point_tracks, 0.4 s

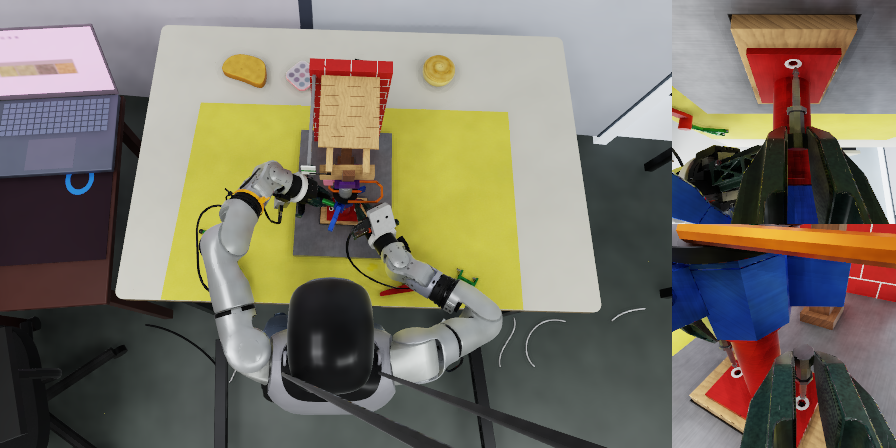R 54 -43 1003, -45 -74 49, 89 -42 18, 10. L -18 -53 1006, 68 25 69, 4 -95 30, 11. Camera 1024, 1 -30 -96
0: (387.3, 245.9, 0.944)
1: (354.1, 207.8, 1.000)
2: (365.9, 202.2, 1.006)
10: (288.2, 184.4, 0.923)
11: (328.5, 194.4, 1.010)
12: (327.9, 207.1, 1.001)

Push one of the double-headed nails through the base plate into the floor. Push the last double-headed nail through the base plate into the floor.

0: (387.2, 246.0, 0.944)
1: (355.9, 207.1, 1.001)
2: (363.7, 203.4, 1.005)
10: (288.5, 185.1, 0.924)
11: (328.8, 197.5, 1.009)
12: (328.4, 205.8, 1.003)
